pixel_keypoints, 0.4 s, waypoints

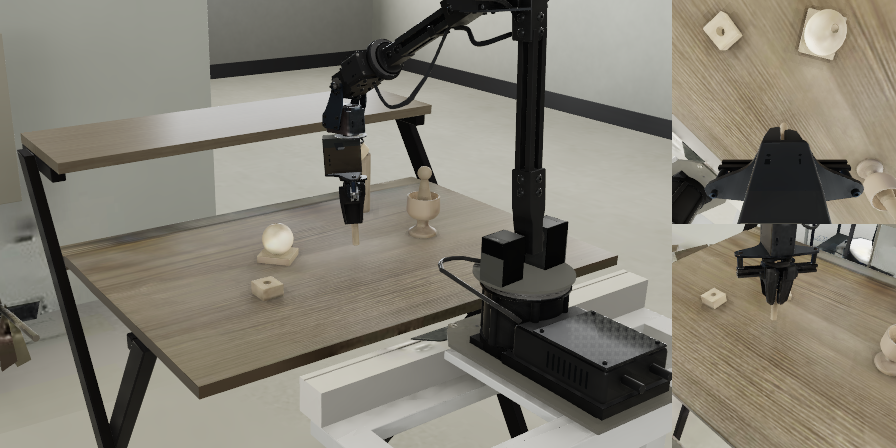R 26 -16 1131, 7 96 28, 1 -28 96, 8. Camera 454, 1 -94 -34

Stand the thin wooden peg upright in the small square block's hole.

R417349456445495451445490446
